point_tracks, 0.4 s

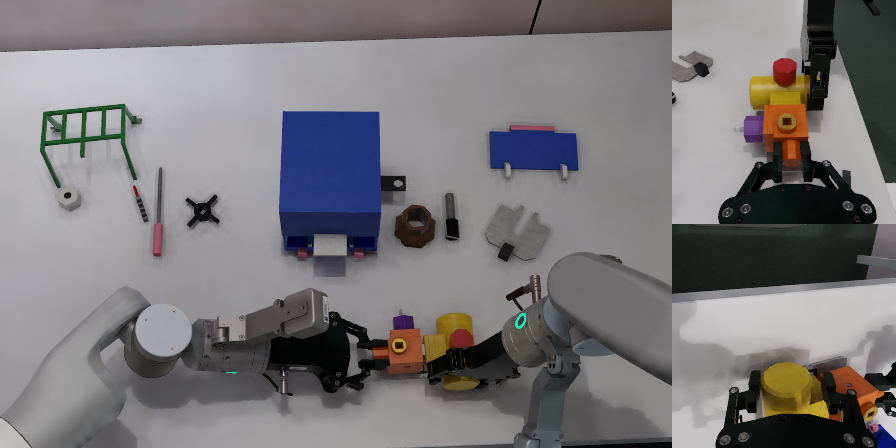R 144 179 1030, -39 42 82, -92 -13 -37, 55. L 46 152 1031, 94 10 34, 6 90 -44, 16. Camera 1039, 0 -45 -89
0: (516.9, 345.9, 0.931)
1: (487.1, 379.4, 1.044)
2: (431.3, 375.0, 1.016)
10: (277.1, 348.8, 0.990)
11: (376.7, 369.1, 1.023)
12: (374.2, 339.7, 1.038)

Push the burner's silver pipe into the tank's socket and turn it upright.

0: (529.7, 336.7, 0.906)
1: (498.2, 372.3, 1.019)
2: (441.4, 367.6, 0.991)
10: (277.2, 349.0, 0.990)
11: (376.2, 362.7, 1.026)
12: (374.8, 346.3, 1.035)
